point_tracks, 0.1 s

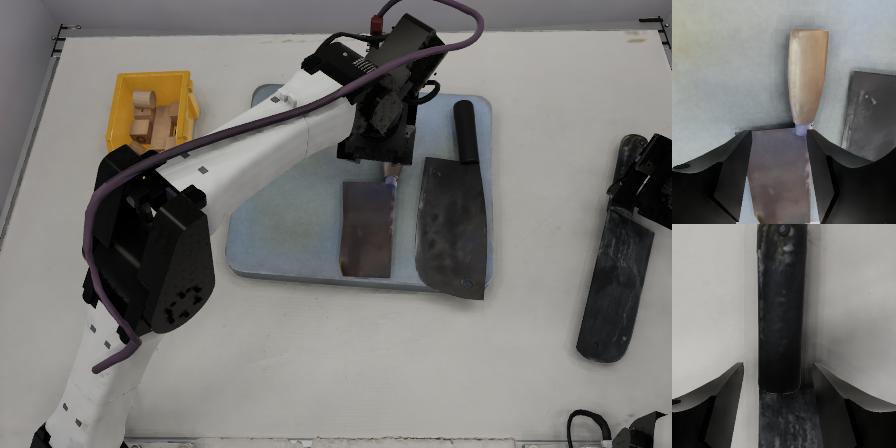R 437 -39 775, 13 -31 94, 91 42 2, 56. L 57 -101 753, 11 -6 99, 99 11 -10, 49. Camera 736, -3 -43 -90
0: (670.8, 223.3, 0.662)
1: (609.1, 186.9, 0.774)
2: (655.6, 208.8, 0.775)
10: (372.3, 146.7, 0.634)
11: (399.6, 156.2, 0.750)
12: (351.9, 151.6, 0.757)

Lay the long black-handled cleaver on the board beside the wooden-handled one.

0: (664.0, 223.2, 0.677)
1: (605.0, 186.7, 0.788)
2: (650.8, 208.2, 0.790)
10: (333.8, 133.0, 0.602)
11: (367.2, 137.2, 0.718)
12: (317.5, 134.5, 0.723)
